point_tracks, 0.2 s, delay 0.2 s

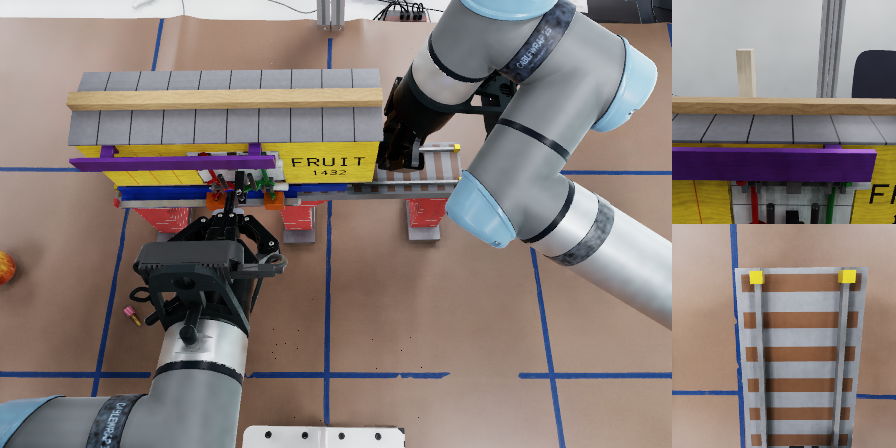R 74 -105 641, -27 34 90, 2 94 -35, 36. L -126 -25 524, -2 -75 67, 100 -2 1, 0. Camera 806, 1 -35 -94
0: (422.1, 105.3, 0.533)
1: (384.9, 136.2, 0.651)
2: (387.1, 169.8, 0.632)
10: (216.0, 287.1, 0.444)
11: (240.4, 203.1, 0.524)
12: (223.5, 203.5, 0.524)

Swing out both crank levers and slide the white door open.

0: (422.1, 105.3, 0.534)
1: (385.1, 137.5, 0.652)
2: (387.2, 168.6, 0.634)
10: (216.2, 287.5, 0.444)
11: (240.4, 203.4, 0.524)
12: (223.7, 203.7, 0.524)
